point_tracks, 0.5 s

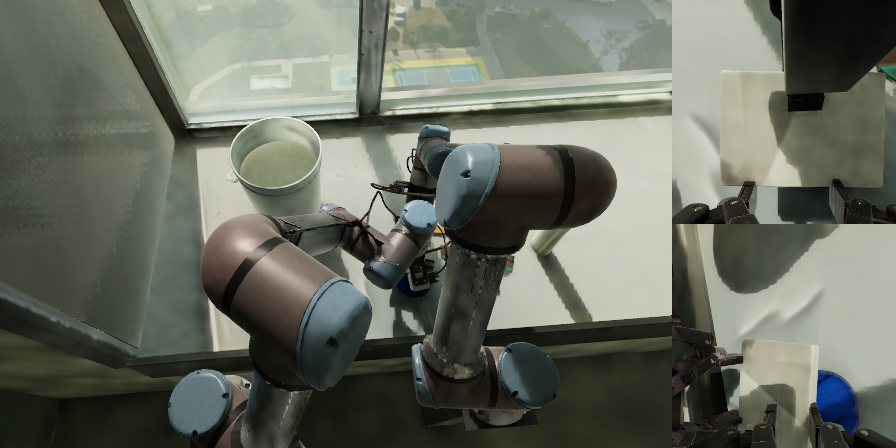R 209 52 1134, -12 91 40, 20 -37 91, 28. L 179 133 1105, 2 49 87, 96 24 -15, 61. Camera 1121, -2 -48 -88
0: (419.6, 202.6, 1.086)
1: (410.5, 246.0, 1.113)
2: (411.1, 239.0, 1.156)
10: (407.9, 254.2, 1.001)
11: (416.5, 276.6, 1.099)
12: (387.3, 269.0, 1.112)

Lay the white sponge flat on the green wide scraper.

0: (431.8, 201.1, 1.086)
1: (424.7, 245.0, 1.112)
2: (423.8, 237.7, 1.156)
10: (425.3, 253.1, 1.001)
11: (432.4, 274.6, 1.101)
12: (402.9, 268.9, 1.110)
